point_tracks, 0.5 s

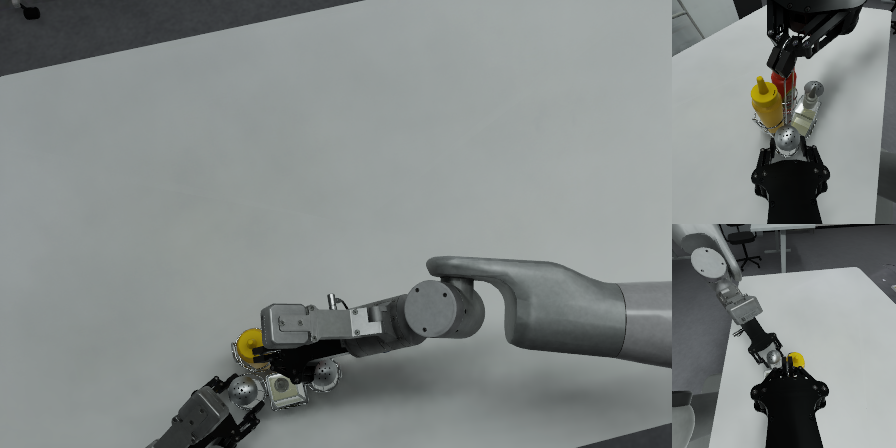R -91 163 847, -82 28 50, -15 -95 28, 3. L -133 242 943, 55 -36 75, 72 67 -20, 46. Camera 1030, 0 -29 -96
0: (342.5, 335.3, 0.787)
1: (265.0, 363.5, 0.844)
2: (262.7, 345.1, 0.850)
10: (178.8, 450.3, 0.852)
11: (257.3, 414.5, 0.936)
12: (224.7, 380.5, 0.950)

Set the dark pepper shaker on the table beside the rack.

0: (342.5, 335.3, 0.787)
1: (264.8, 362.3, 0.844)
2: (262.9, 346.3, 0.850)
10: (180.4, 447.0, 0.855)
11: (253.4, 406.0, 0.941)
12: (231.6, 383.0, 0.950)
